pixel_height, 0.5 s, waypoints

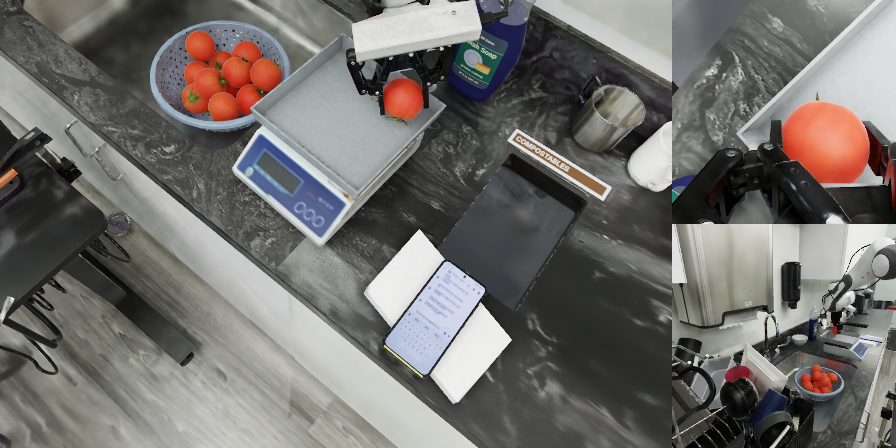R 130 554 445, 23 95 -22, -97 21 -9, 58. Camera 672, 5 91 41, 100 -6 0

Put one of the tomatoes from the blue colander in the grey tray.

R412108108500500497460
